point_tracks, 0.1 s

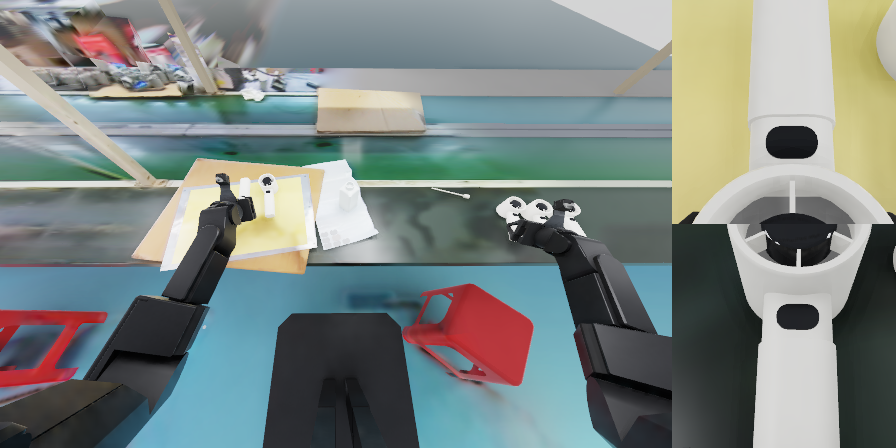R 588 15 596, 19 -25 95, 97 23 -13, 65. L -306 -58 614, -15 -27 95, 98 -16 11, 58. Base. Camera 571, 1 -50 -87
0: (556.7, 241.5, 0.482)
1: (507.0, 225.5, 0.601)
2: (536.4, 231.7, 0.590)
10: (227.9, 214.7, 0.500)
11: (254.7, 204.7, 0.619)
12: (230.0, 208.1, 0.610)
base: (0.000, 0.000, 0.000)

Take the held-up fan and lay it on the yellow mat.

0: (552.2, 243.5, 0.494)
1: (504.2, 227.9, 0.614)
2: (533.3, 234.0, 0.602)
10: (229.9, 217.4, 0.513)
11: (249.7, 208.5, 0.629)
12: (238.2, 210.2, 0.625)
